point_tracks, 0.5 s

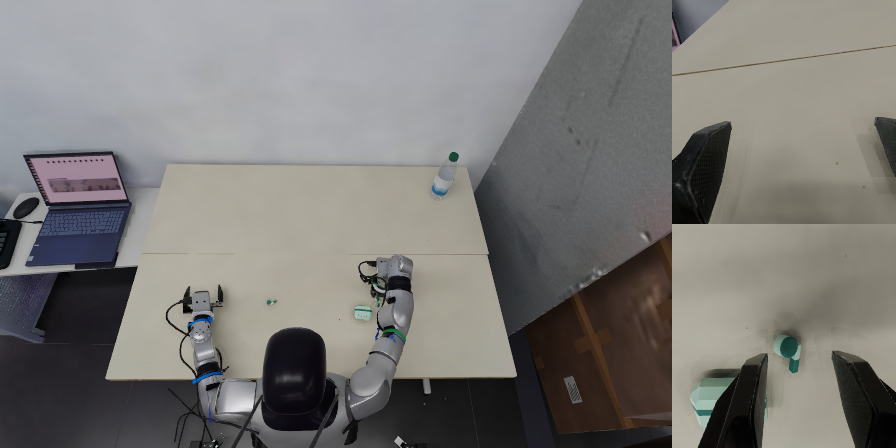R 139 227 1174, -2 53 85, 100 8 -3, 34. L -417 204 1178, -19 -70 69, 96 0 26, 82. Camera 1150, 2 -52 -85
0: (385.1, 280.4, 1.073)
1: (371.7, 295.1, 1.175)
2: (388.6, 296.5, 1.173)
10: (202.1, 321.9, 1.095)
11: (221.2, 287.9, 1.191)
12: (187.2, 289.3, 1.164)

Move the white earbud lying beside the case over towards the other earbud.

0: (381.9, 283.3, 1.088)
1: (368.9, 297.4, 1.190)
2: (385.3, 299.2, 1.188)
